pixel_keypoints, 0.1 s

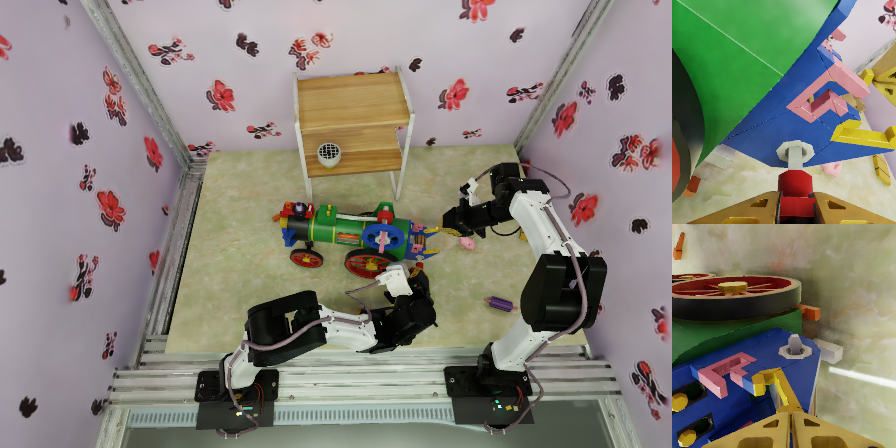R 276 9 924, -66 26 70, 73 45 52, 0. L 199 120 904, 33 -68 66, 76 -23 -61, 13. Camera 961, -2 -53 -85

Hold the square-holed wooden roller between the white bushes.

R652487500605504500609509500 L570631489582572499575574488
